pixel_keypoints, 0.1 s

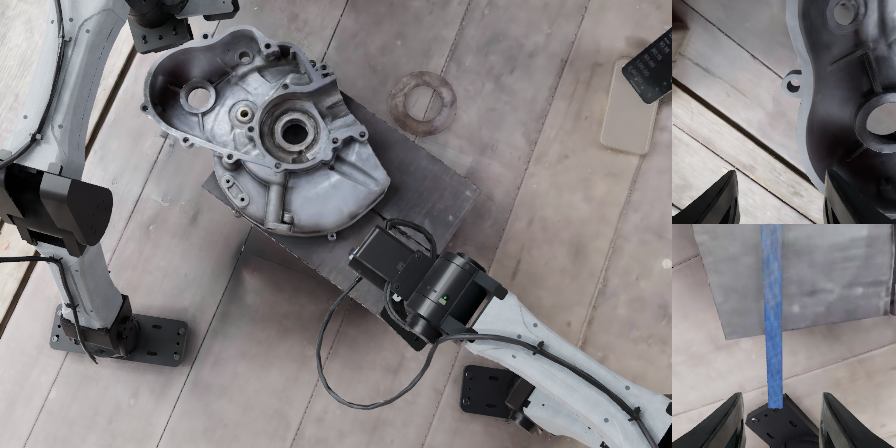R 109 106 896, 1 15 99, 70 -71 10, 39. L -217 -263 906, 3 -3 100, 26 96 2, 43. Camera 1066, 0 -15 -99

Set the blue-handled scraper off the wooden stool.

R591617516567645514594602514 L308161500342235500330171500
